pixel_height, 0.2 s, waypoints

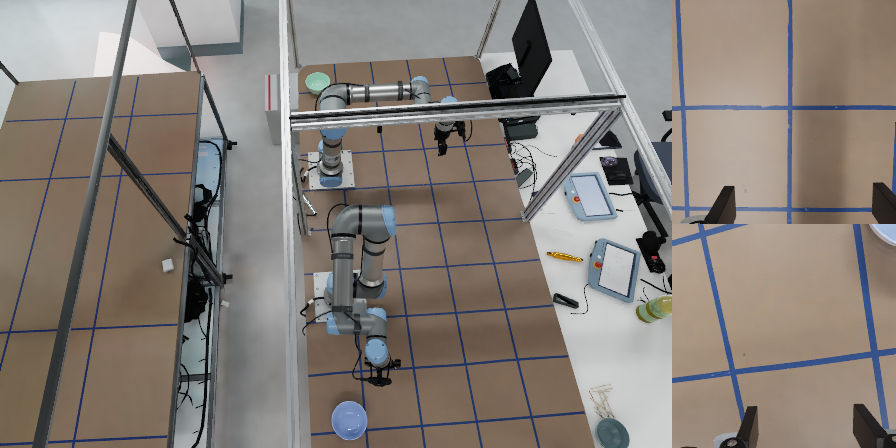R 181 1832 264, 19 98 -3, -98 19 10, 65. L 477 1703 1258, 5 100 2, 9 1 -100, 88. Camera 2051, -1 89 45, 100 1 0

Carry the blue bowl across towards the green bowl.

R362383189499535496479
